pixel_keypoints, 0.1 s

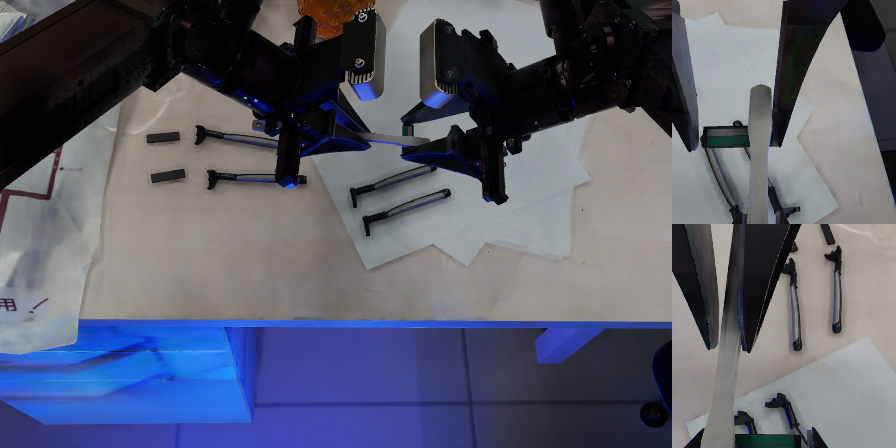R 77 -80 658, -80 22 56, 6 -90 44, 37. L 21 -82 643, 74 34 58, -9 90 -43, 10. Camera 697, 5 -44 -89

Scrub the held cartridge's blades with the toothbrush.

R700314500580388513581362488 L420263517519367522521341515
